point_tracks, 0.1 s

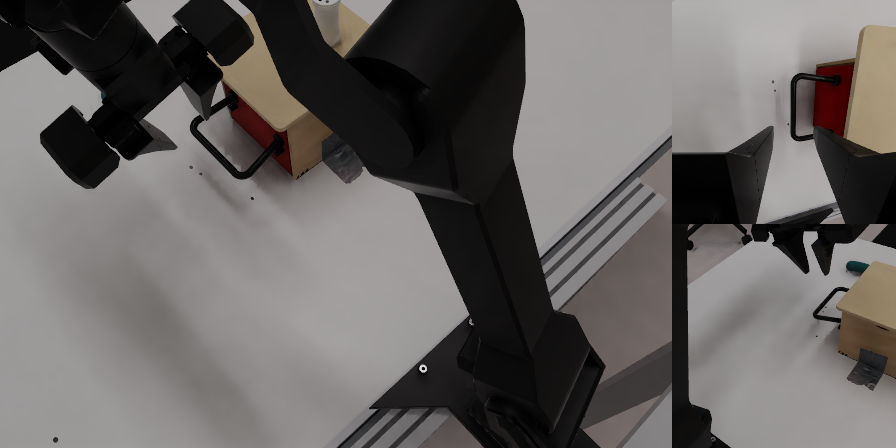R -141 -91 549, 17 28 94, 72 -69 7, 36. Camera 556, -1 -47 -88
0: (118.1, 55.6, 0.436)
1: (162.4, 146.7, 0.547)
2: (207.2, 106.1, 0.551)

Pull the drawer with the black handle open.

0: (121.0, 55.3, 0.438)
1: (164.4, 146.3, 0.549)
2: (209.8, 105.2, 0.553)
